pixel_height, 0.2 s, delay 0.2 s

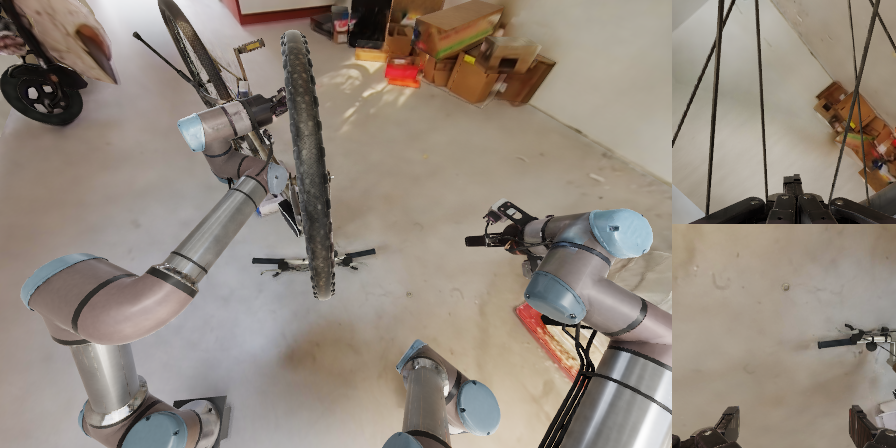R 429 559 340, -6 88 48, -99 -1 -10, 87. L -78 346 668, 79 -3 61, -38 75 53, 0. Camera 1175, 3 82 57, 100 -4 0

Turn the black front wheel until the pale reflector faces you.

L304087876527501520499
